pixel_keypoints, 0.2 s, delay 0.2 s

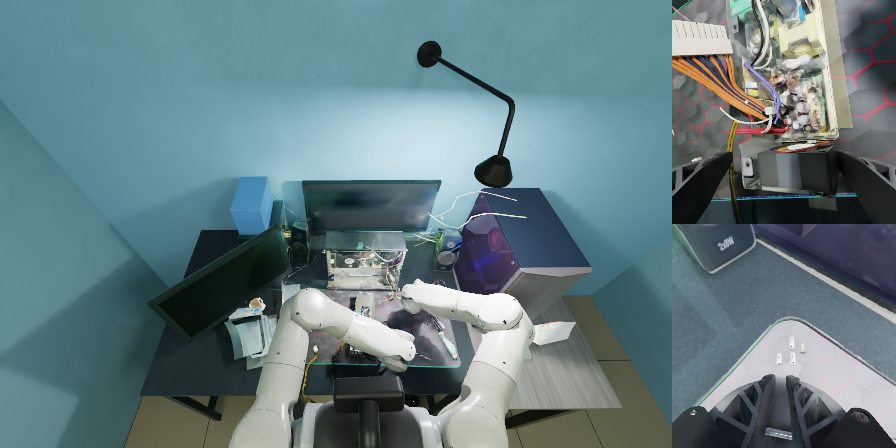R 387 312 1225, 47 24 85, 63 59 -51, 11. L 87 449 1078, -34 34 88, 87 47 16, 82. Camera 1165, -1 -65 -76

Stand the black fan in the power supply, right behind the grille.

R587612500591611497595615503 L538686500536693502510675500
